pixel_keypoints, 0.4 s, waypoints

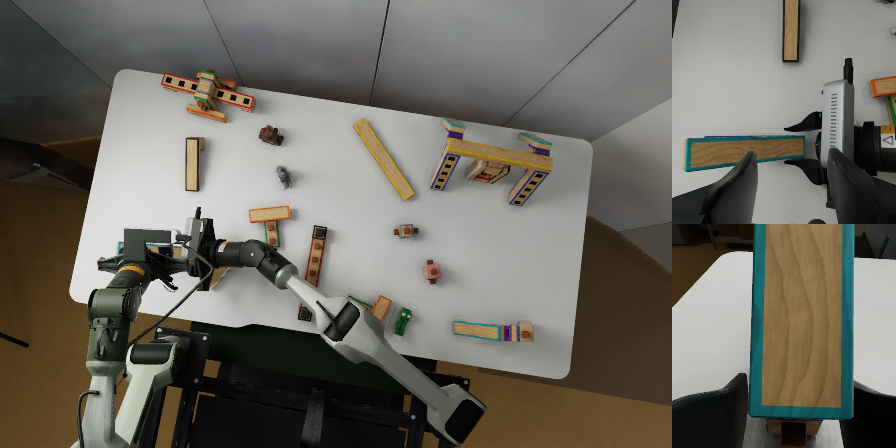R -357 71 1251, -87 3 50, 3 -99 11, 49. L -356 48 1069, -2 -36 93, 100 2 3, 46. Camera 1295, 0 -11 -99

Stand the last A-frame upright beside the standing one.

R386545500347552503347539498 L303576500341536500304535500
